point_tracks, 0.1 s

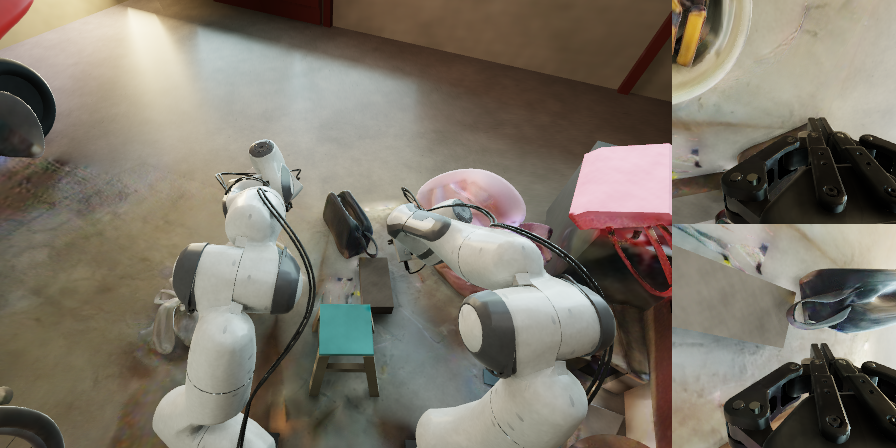R 189 60 1177, -38 27 89, -23 -96 19, 5. L -167 -68 1238, 9 39 92, -7 -92 39, 6. Camera 1134, 3 -64 -76
0: (412.2, 233.0, 1.070)
1: (392.9, 245.3, 1.174)
2: (391.0, 238.1, 1.179)
10: (281.0, 188.6, 1.128)
11: (288.8, 201.6, 1.244)
12: (289.0, 208.2, 1.233)

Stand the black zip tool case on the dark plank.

0: (406.4, 221.9, 1.143)
1: (392.3, 231.8, 1.255)
2: (390.5, 226.5, 1.257)
10: (290.0, 182.5, 1.214)
11: (296.8, 197.3, 1.326)
12: (295.6, 202.1, 1.317)
